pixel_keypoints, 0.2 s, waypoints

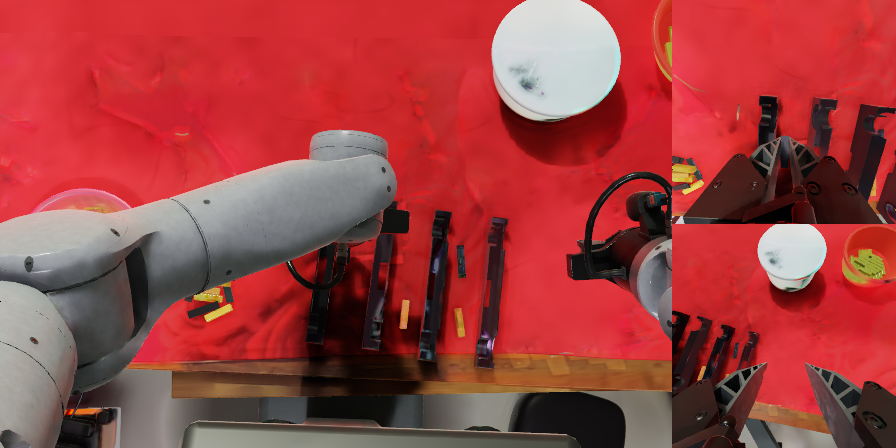R 303 23 935, -4 -15 99, 99 -11 2, 43. L 15 16 1055, 0 19 98, 100 7 -2, 9. Camera 1086, 0 -19 -98

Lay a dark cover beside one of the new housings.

R813564500739536500799526500 L523490530530518527511515527
